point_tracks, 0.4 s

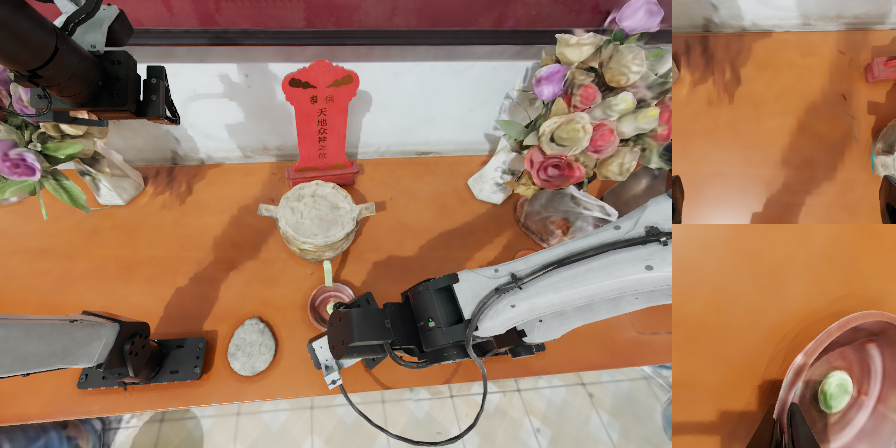R 17 192 512, -43 29 86, -45 -89 8, 5. L -280 -150 384, -4 8 100, 100 -3 4, 98. Camera 566, 3 -54 -84
0: (382.1, 329.8, 0.409)
1: (348.4, 333.1, 0.511)
2: (342.3, 320.6, 0.512)
10: (50.2, 58.9, 0.264)
11: (179.0, 116.2, 0.386)
12: (92.3, 117.6, 0.381)

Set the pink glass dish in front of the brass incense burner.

0: (379.7, 329.7, 0.411)
1: (344.1, 328.3, 0.514)
2: (339.6, 318.6, 0.514)
10: (50.1, 58.9, 0.264)
11: (179.0, 116.2, 0.386)
12: (92.3, 117.7, 0.381)
